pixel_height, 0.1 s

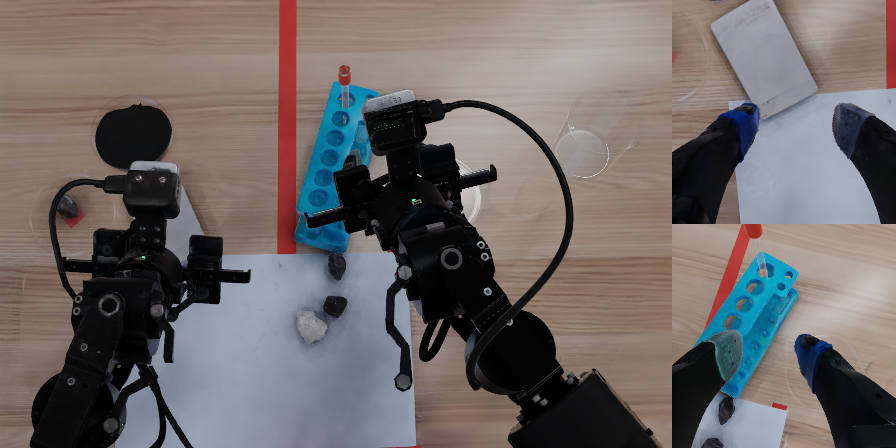R 40 758 306, -20 65 73, 96 0 27, 35. L -158 822 235, 2 85 53, 100 2 -6, 47. Camera 899, 0 95 30, 100 0 0

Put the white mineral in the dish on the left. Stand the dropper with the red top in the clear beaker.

R371119170513500503515 L201258077501513499507
